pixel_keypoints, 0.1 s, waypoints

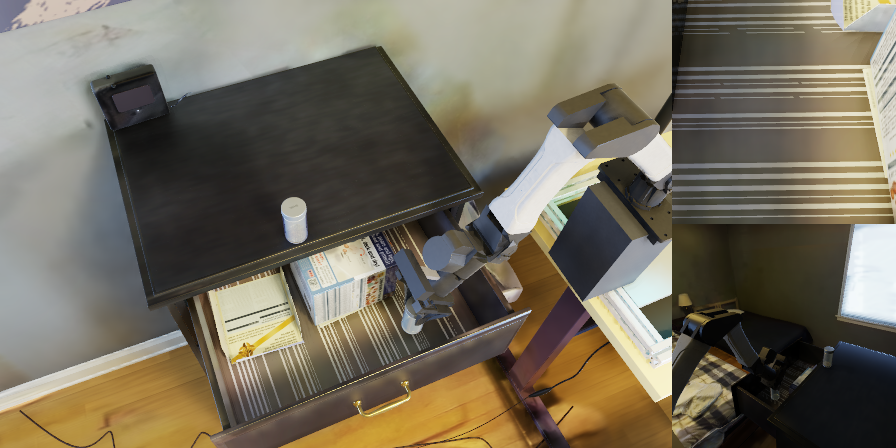R 156 173 1092, -61 63 48, -36 -76 53, 41. Camera 889, 0 -56 -83

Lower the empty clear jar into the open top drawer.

R626587515585645525580632505
